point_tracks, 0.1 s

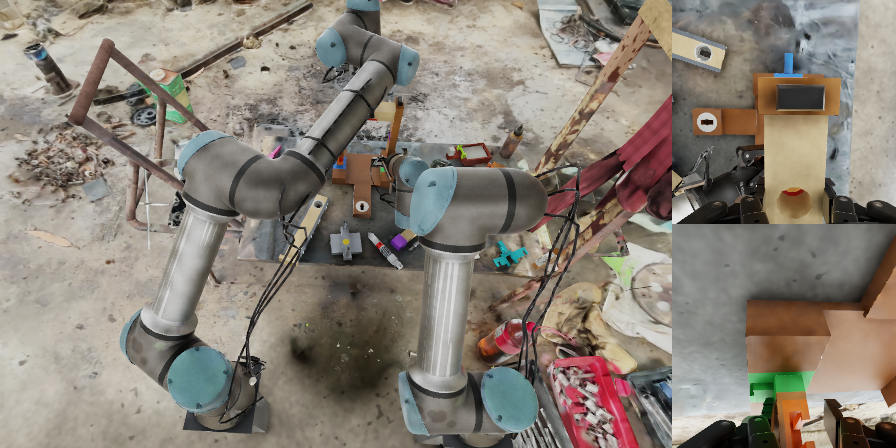R 167 -212 1276, -13 -26 96, -99 -3 -15, 43. L 100 -334 1101, 13 54 83, 5 -84 54, 45. Camera 1015, 2 -54 -84
0: (395.8, 165.0, 1.161)
1: (394.8, 161.4, 1.281)
2: (376.5, 160.4, 1.272)
10: (367.9, 72.9, 1.002)
11: (370.5, 101.5, 1.119)
12: (370.5, 116.7, 1.084)

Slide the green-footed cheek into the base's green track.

0: (395.8, 165.0, 1.161)
1: (394.7, 161.4, 1.281)
2: (376.6, 160.4, 1.272)
10: (368.0, 72.9, 1.002)
11: (370.5, 105.4, 1.110)
12: (370.5, 112.5, 1.093)
